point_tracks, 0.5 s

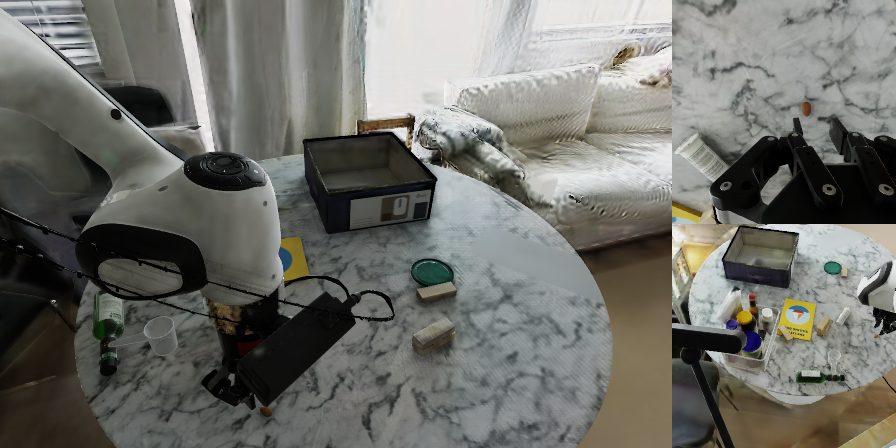R -105 229 556, -1 82 58, -65 43 -62, 35. Camera 566, 1 -82 -57
0: (250.0, 332.6, 0.487)
1: (274.9, 376.8, 0.573)
2: (243.9, 404.4, 0.539)

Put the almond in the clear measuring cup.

0: (255.2, 347.0, 0.504)
1: (277.5, 387.3, 0.591)
2: (251.1, 417.0, 0.554)
